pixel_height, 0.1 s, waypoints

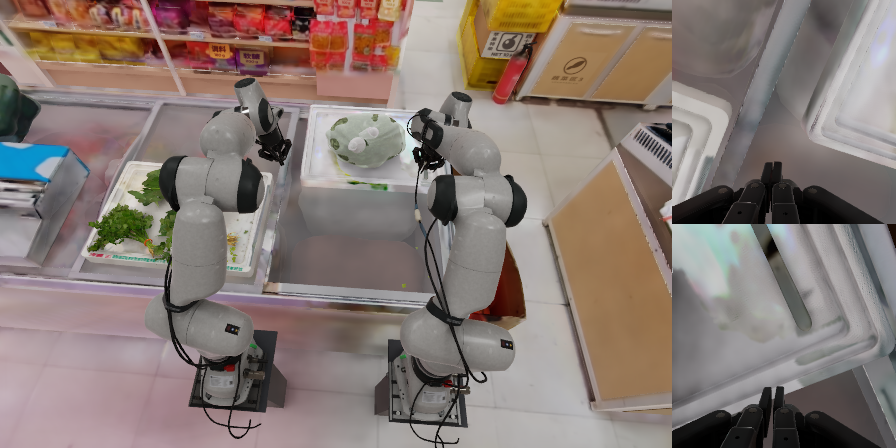R 355 1107 898, -15 99 -4, 85 11 -51, 7. L -193 1065 895, 21 98 -6, 93 -18 31, 5. Camera 1226, 1 86 50, 100 -2 0

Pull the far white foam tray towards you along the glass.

R421170119500498500497 L310164127498493496497
